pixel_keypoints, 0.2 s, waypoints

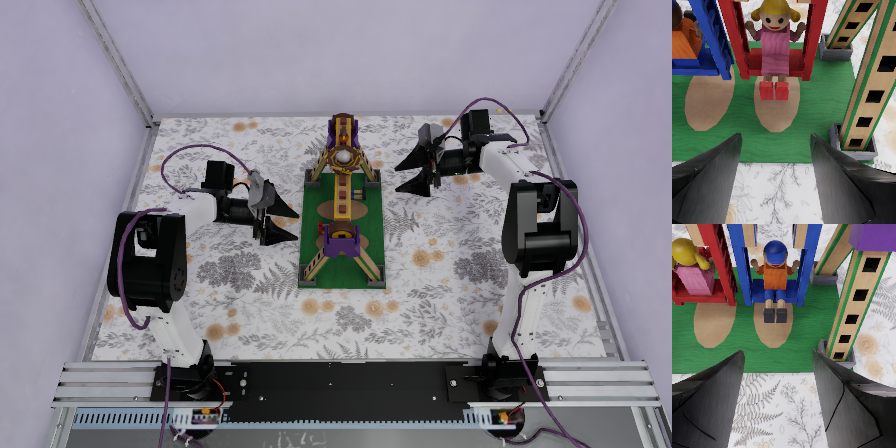R 147 -107 992, -97 9 22, 2 -89 46, 53. L -97 2 986, 98 9 17, 0 86 -50, 55. Camera 944, -1 -51 -86

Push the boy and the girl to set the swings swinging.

R607433530556463521554421527 L405494500457521502459483498
